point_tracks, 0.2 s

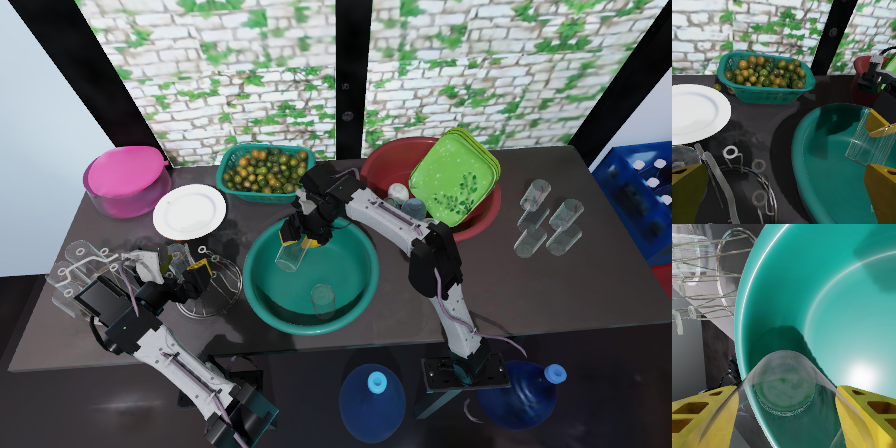R -107 49 957, -62 56 54, 72 15 67, 57. L -335 83 803, 30 -59 75, 94 7 -32, 93. Camera 995, -3 -57 -82
0: (322.8, 216.2, 0.892)
1: (283.3, 240.6, 0.931)
2: (306.8, 244.1, 0.983)
10: (147.8, 302.2, 0.713)
11: (206.2, 264.3, 0.785)
12: (164.8, 258.9, 0.821)

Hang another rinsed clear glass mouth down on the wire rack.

0: (318.2, 209.5, 0.876)
1: (278.9, 234.9, 0.906)
2: (289.1, 239.3, 0.933)
10: (159.3, 308.6, 0.716)
11: (214.9, 264.9, 0.764)
12: (180.8, 263.4, 0.823)
